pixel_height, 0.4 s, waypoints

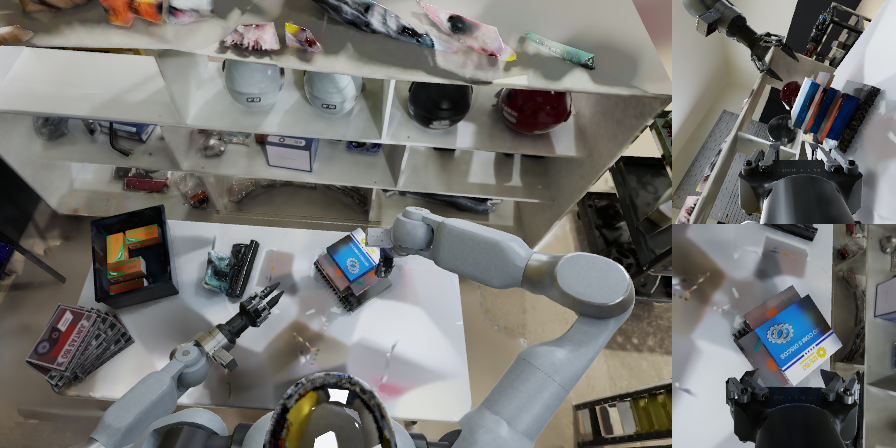R 126 1079 514, -19 95 25, 2 -25 97, 87. L -141 1115 432, 70 6 71, 22 93 -29, 37. Camera 1294, 1 87 50, 100 -1 0

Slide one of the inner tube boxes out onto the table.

R342260200490456470499 L313281135532519520496
